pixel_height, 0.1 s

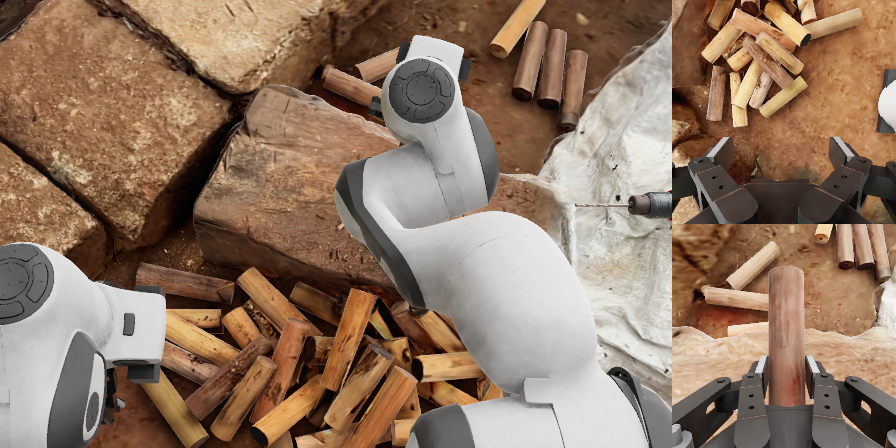R 114 1135 548, 8 94 34, 96 2 -29, 32. L -243 995 188, 3 100 0, -1 0 -100, 85. Camera 1326, 0 94 33, 100 0 0

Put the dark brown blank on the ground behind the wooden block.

R430105190498498502468
